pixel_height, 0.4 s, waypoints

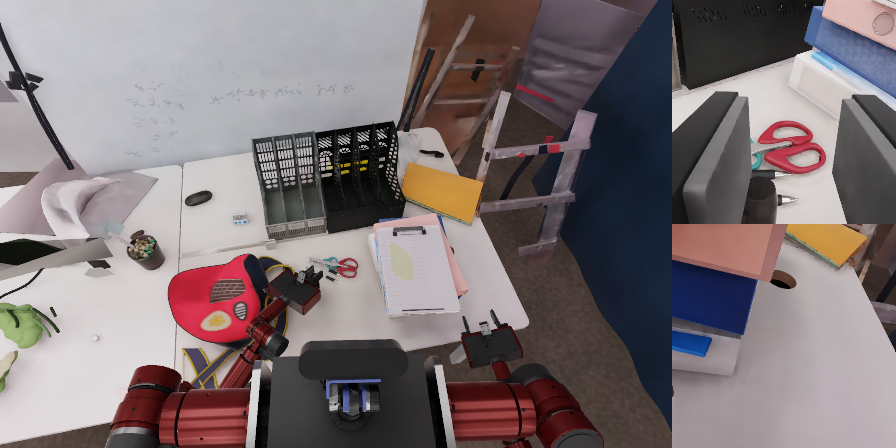R 462 1150 385, -3 35 94, 94 -30 14, 78. L -62 1146 539, 60 27 75, 80 -18 -57, 26. Camera 1311, 1 84 54, 100 -1 0

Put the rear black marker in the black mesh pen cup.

L320274210506508505523
